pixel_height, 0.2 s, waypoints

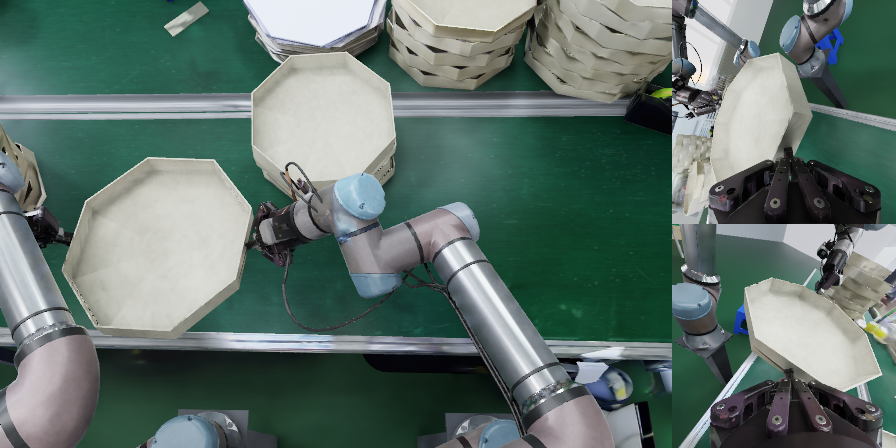R -184 1015 371, -68 73 1, -32 -31 89, 0. L -553 1016 385, 68 73 -1, -70 65 -30, 0. Camera 1334, -2 93 38, 100 2 0

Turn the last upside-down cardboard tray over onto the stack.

R261236318497503501501 L079232315496497499501
